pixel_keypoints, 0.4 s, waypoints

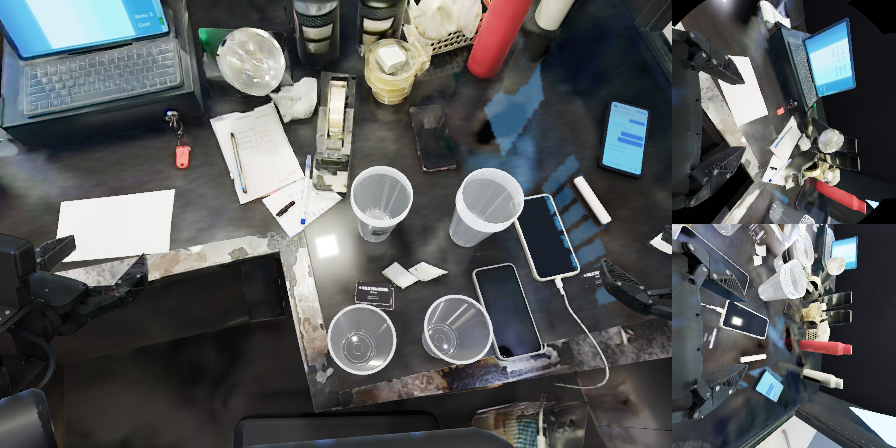R 427 24 667, -36 -51 78, 90 -41 15, 108. L -327 30 674, 19 -52 83, 97 24 -8, 108. Camera 747, 0 -37 -93

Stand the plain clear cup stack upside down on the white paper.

R780565568674556506717464532
